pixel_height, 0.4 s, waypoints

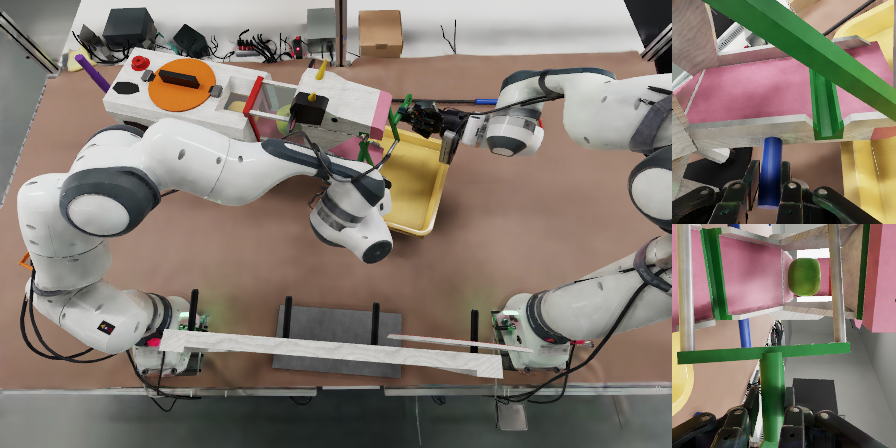R 175 782 625, -91 15 40, -14 -99 5, 21. L -10 859 471, -24 55 80, 80 58 -16, 18. Camera 1040, -2 94 35, 100 2 0

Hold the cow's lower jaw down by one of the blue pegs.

R400113257504486516479 L335179153495500505482
